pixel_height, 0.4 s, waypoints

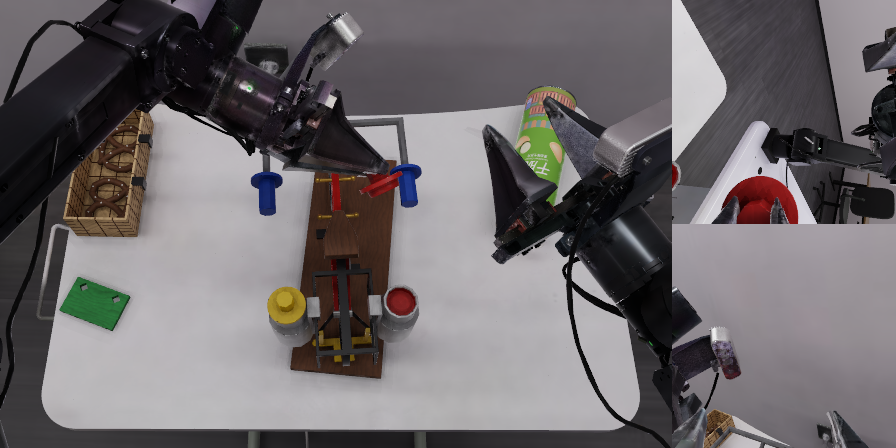R 147 473 304, -53 -8 85, 83 19 53, 62. L 31 544 309, 88 40 -27, 32 -90 -30, 16. Camera 866, 0 91 42, 100 0 0

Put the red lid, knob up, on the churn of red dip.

R527126393499500500501 L364255265568526517484
